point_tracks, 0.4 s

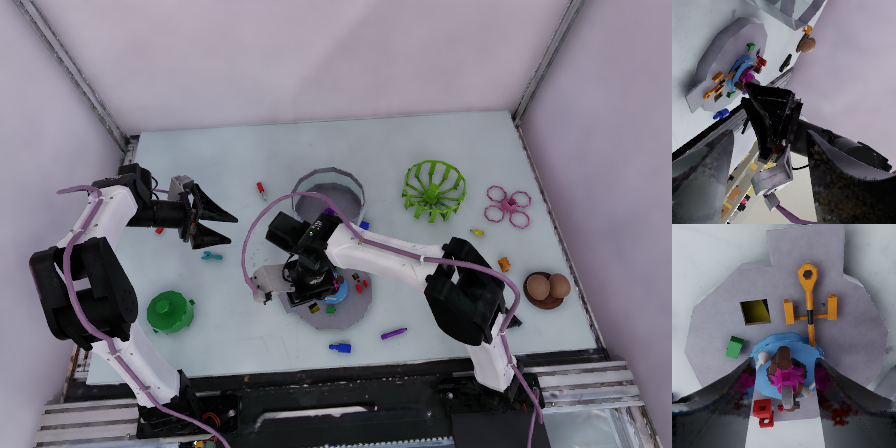R -45 141 900, -25 55 80, -39 -81 44, 40. L -232 9 876, 84 5 54, 39 -77 -52, 51. Camera 923, -1 -49 -87
0: (328.5, 262.1, 0.804)
1: (320.7, 300.6, 0.887)
2: (310.6, 276.6, 0.913)
10: (166.9, 225.4, 0.811)
11: (231.0, 215.4, 0.858)
12: (222.7, 240.8, 0.894)

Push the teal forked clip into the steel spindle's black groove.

0: (339.7, 246.4, 0.780)
1: (323.8, 291.5, 0.850)
2: (316.9, 266.8, 0.883)
10: (165.8, 224.7, 0.810)
11: (223.0, 217.8, 0.898)
12: (209.5, 245.7, 0.913)
